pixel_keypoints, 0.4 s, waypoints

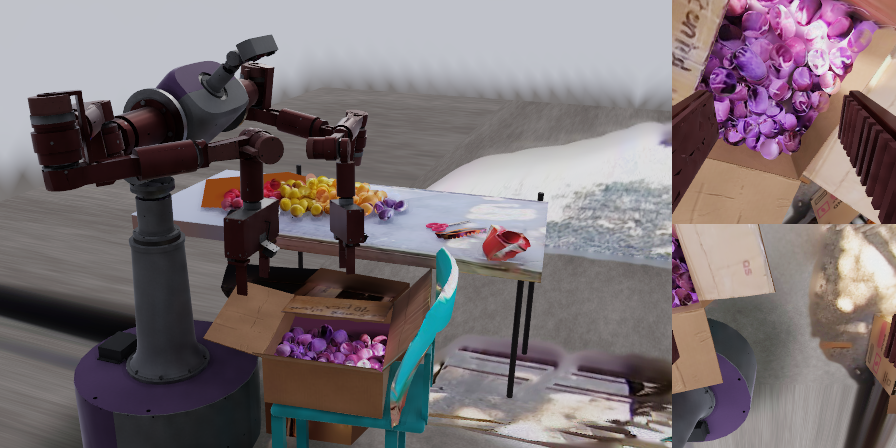R -173 118 1475, -2 95 32, -35 29 -89, 92. L 28 106 1767, 2 98 20, 26 19 -95, 52. Camera 738, 0 -94 -34

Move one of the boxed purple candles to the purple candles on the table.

R417502502430568502406597502 L486588518490659530482643523
